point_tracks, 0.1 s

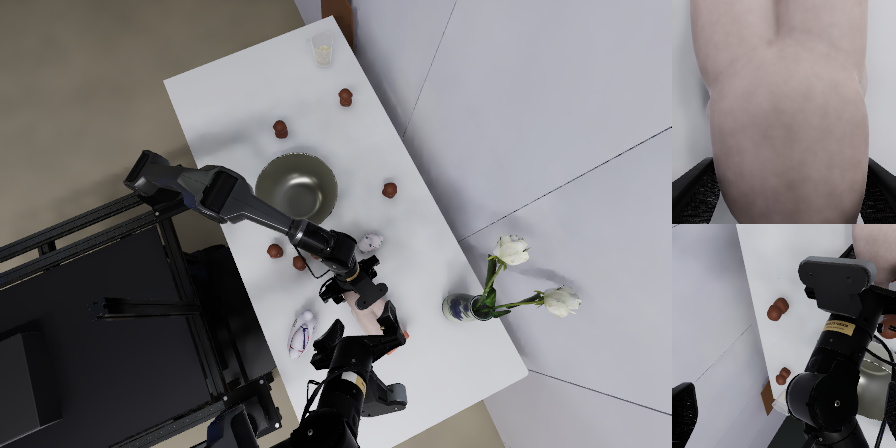R 48 162 600, 25 -45 86, -79 41 45, 99. L 47 163 882, 19 48 86, -81 57 -14, 70. Camera 953, 0 -23 -97
0: (348.4, 376.9, 0.497)
1: (394.1, 308.5, 0.573)
2: (336.2, 328.9, 0.626)
10: (346.8, 271.8, 0.779)
11: (340.1, 299.6, 0.876)
12: (368.8, 278.5, 0.888)

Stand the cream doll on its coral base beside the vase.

0: (348.3, 377.0, 0.497)
1: (394.2, 308.4, 0.573)
2: (336.0, 329.1, 0.626)
10: (348.1, 271.2, 0.764)
11: (350.0, 295.8, 0.861)
12: (365.9, 283.8, 0.867)
